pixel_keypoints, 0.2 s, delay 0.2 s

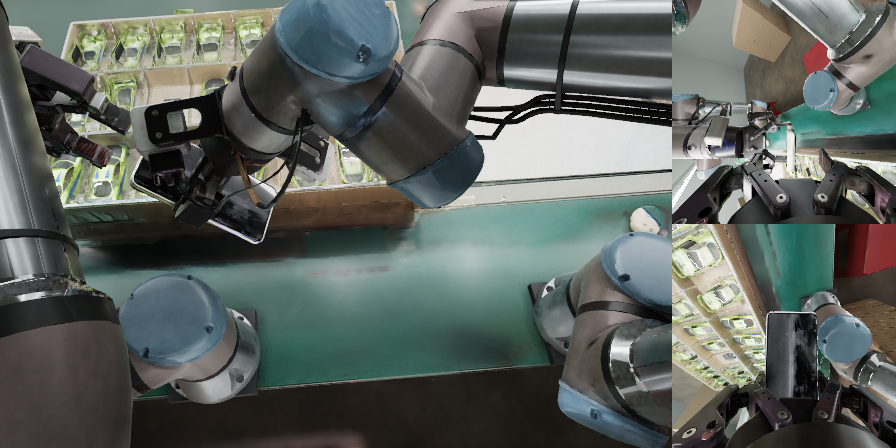R -168 -51 560, -58 27 77, -19 87 -45, 80. L -234 -86 514, 78 42 46, -59 27 76, 87. Camera 788, -1 -47 -88

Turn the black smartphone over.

R362341449336368450310455463 L163289500274409503300349496
